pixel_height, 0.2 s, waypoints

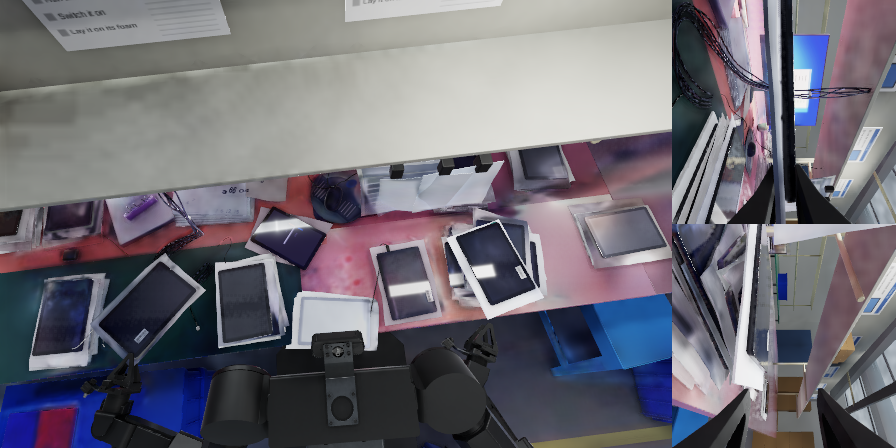R 427 1086 96, 41 0 91, -1 -100 1, 45. L -596 1062 15, 13 1 99, -1 -100 1, 12. Camera 1262, -1 93 37, 100 1 0

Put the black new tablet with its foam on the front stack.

R486329173500500500501 L131358200500500500488
